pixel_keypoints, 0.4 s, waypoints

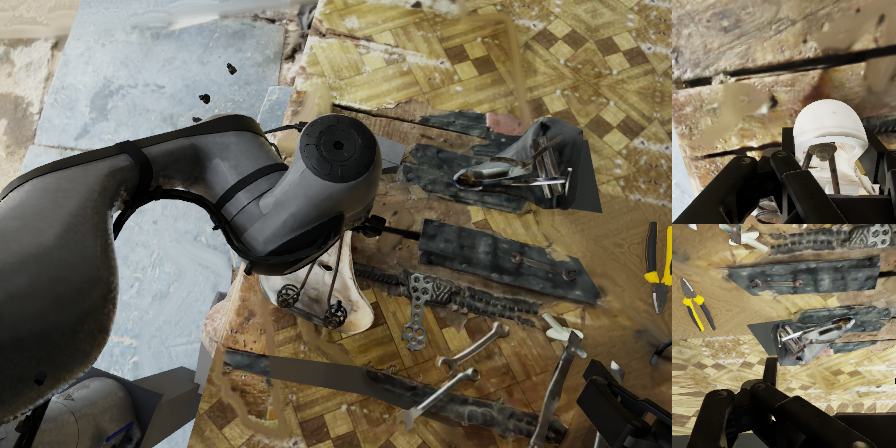R 296 158 400, 16 -24 96, -95 -31 8, 89. L 9 -3 696, 2 19 98, 92 37 -10, 50. Camera 819, 0 -23 -97

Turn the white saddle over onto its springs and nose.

L510435376526447403509436398
